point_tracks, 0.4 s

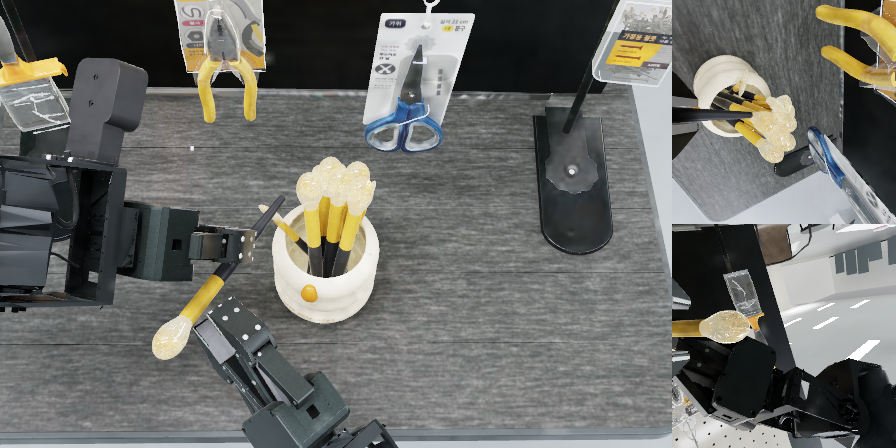R -93 83 731, -61 -79 7, 39 -38 -84, 31. L -88 17 754, 59 5 80, 80 12 -59, 12. Camera 875, 3 -47 -88
0: (311.6, 443.6, 0.722)
1: (214.1, 333.9, 0.752)
2: (232.1, 316.0, 0.710)
10: (119.5, 237.8, 0.658)
11: (245.4, 246.1, 0.745)
12: (217.6, 241.2, 0.764)

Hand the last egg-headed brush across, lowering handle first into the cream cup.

0: (291.2, 415.9, 0.727)
1: (196.2, 306.8, 0.755)
2: (210.8, 289.8, 0.717)
10: (119.2, 237.3, 0.657)
11: (239.8, 244.7, 0.748)
12: (222.7, 241.7, 0.760)
